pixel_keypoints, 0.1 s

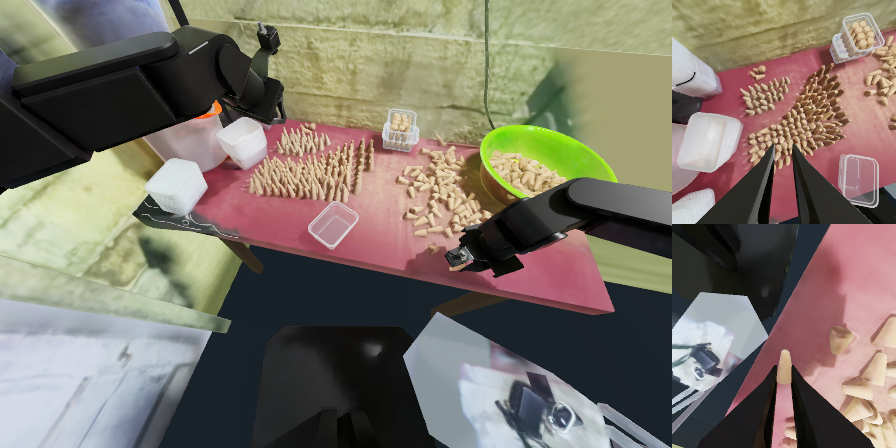R 279 91 471, -16 55 82, -31 -82 49, 15. L -123 -227 451, 27 -2 96, 88 41 -24, 19. Base. Camera 465, 0 -51 -86

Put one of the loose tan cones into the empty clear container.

R672516481630567487623550481 L402288500451346498434336502 B500500500
